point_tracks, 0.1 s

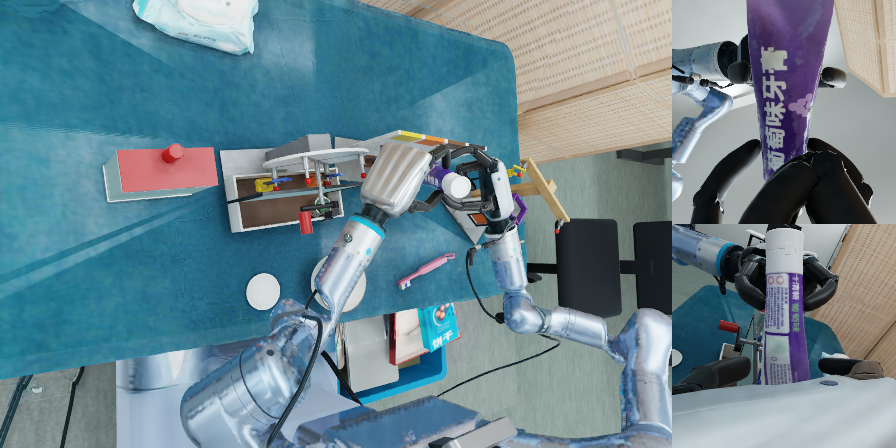R 188 -80 774, -90 -7 -42, 19 -95 -26, 55, tips -11 90 124, -25 134 144, -25 80 84, -39 82 69, -57 80 61. L 167 -69 719, 94 11 32, 20 -95 -24, 33, tips 27 92 117, 56 118 140, 46 80 85, 53 84 62, 67 80 48. Camera 797, 55 -5 -83
0: (501.5, 184.4, 0.825)
1: (442.3, 198.2, 0.784)
2: (453.8, 154.6, 0.765)
3: (-0.011, 0.090, 0.124)
4: (-0.025, 0.134, 0.144)
5: (-0.025, 0.080, 0.084)
6: (-0.039, 0.082, 0.069)
7: (-0.057, 0.080, 0.061)
10: (372.3, 167.9, 0.680)
11: (446.9, 162.9, 0.713)
12: (438.3, 195.9, 0.725)
13: (0.027, 0.092, 0.117)
14: (0.056, 0.118, 0.140)
15: (0.046, 0.080, 0.085)
16: (0.053, 0.084, 0.062)
17: (0.067, 0.080, 0.048)

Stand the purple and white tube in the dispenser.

0: (496.7, 183.4, 0.818)
1: (436.3, 199.4, 0.777)
2: (448.7, 151.7, 0.757)
4: (-0.025, 0.133, 0.144)
10: (372.3, 167.9, 0.680)
11: (444.2, 173.4, 0.717)
12: (441.0, 185.9, 0.721)
